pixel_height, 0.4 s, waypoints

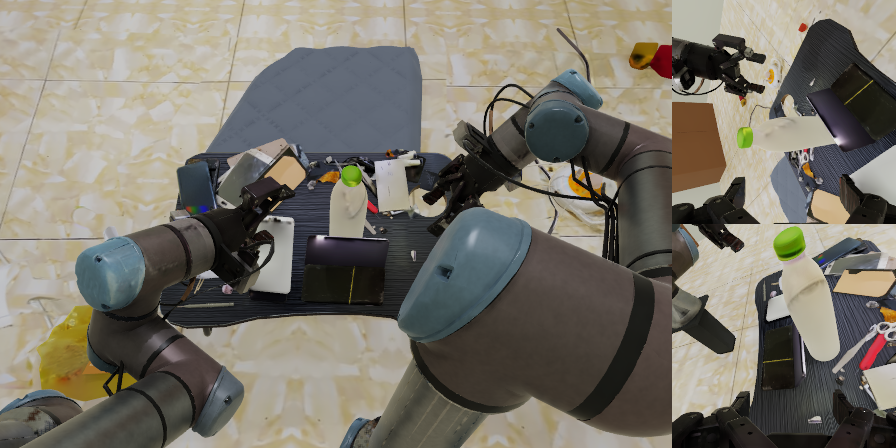R 182 819 445, -60 75 -28, 4 37 93, 80. L -74 736 402, 57 57 59, -39 82 -42, 87. Camera 967, 2 89 46, 100 -2 0

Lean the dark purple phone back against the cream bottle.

R429217147500500499501 L279213231500500500501
